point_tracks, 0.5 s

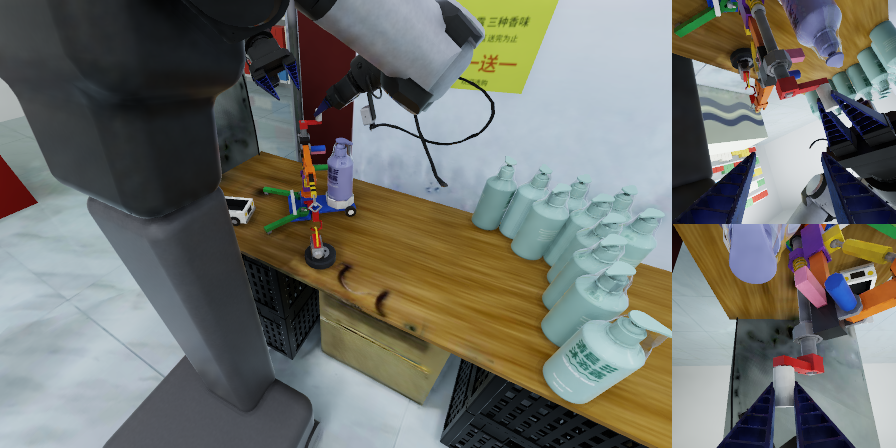R -48 -307 806, -64 34 69, -44 57 -69, 18. L -130 -355 781, 50 87 -5, 87 -49 10, 59. Camera 585, 1 -77 -64
0: (347.7, 84.3, 0.723)
1: (322.0, 111.2, 0.819)
2: (315.4, 115.4, 0.793)
10: (266.1, 54.8, 0.787)
11: (300.6, 85.6, 0.785)
12: (274.6, 98.7, 0.777)

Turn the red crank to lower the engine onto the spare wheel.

0: (331.4, 80.5, 0.747)
1: (307.8, 107.5, 0.841)
2: (302.1, 110.8, 0.819)
10: (266.2, 54.7, 0.787)
11: (300.7, 85.6, 0.785)
12: (274.5, 98.7, 0.777)
